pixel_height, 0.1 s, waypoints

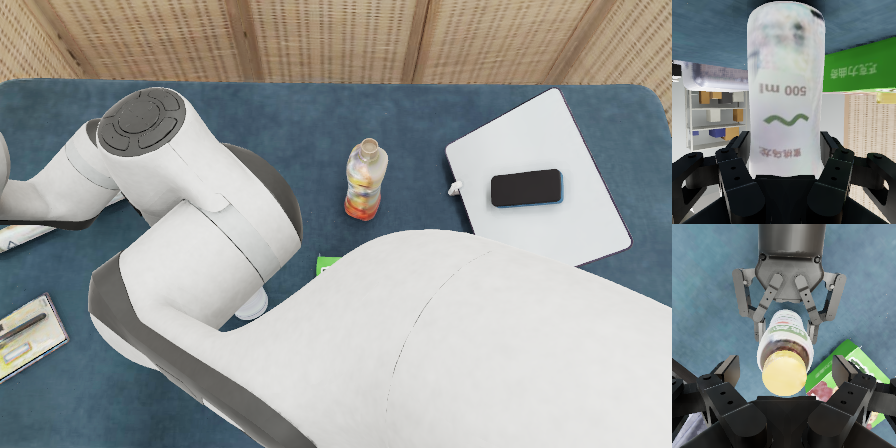R -147 647 213, -1 100 -1, 73 1 68, 82. L -147 753 211, 63 18 -76, 77 0 64, 60. Camera 863, 1 92 38, 100 -1 0

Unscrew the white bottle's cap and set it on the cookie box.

R228263214502499500500 L238284110500500500461
